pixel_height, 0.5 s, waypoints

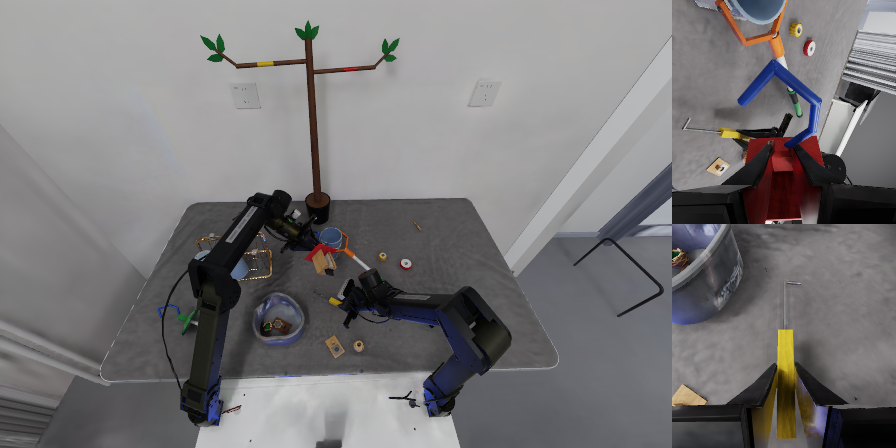R 24 831 406, -63 72 29, 47 5 88, 14. L -56 673 525, 76 64 -11, 65 -73 20, 16. Camera 880, 0 73 68, 100 -1 0

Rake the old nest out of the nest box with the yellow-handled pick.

R342306029505499498486 L318247208500500500484
